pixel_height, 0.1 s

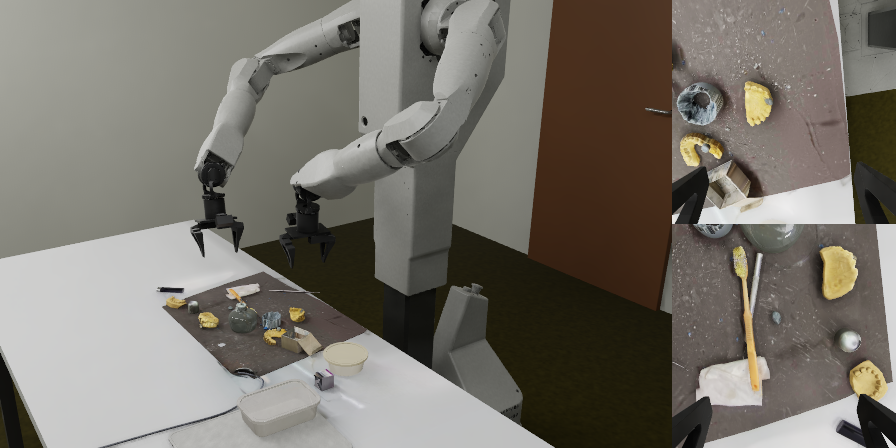R -319 738 1808, 10 97 -23, -92 0 -40, 89. L -76 739 1738, -2 100 4, 91 0 41, 89. Base. Head 0 57. Camera 901, 0 34 94, 100 0 0

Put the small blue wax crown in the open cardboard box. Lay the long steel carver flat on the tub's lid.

R218251161500500500460 L305262158500496502461 E500501
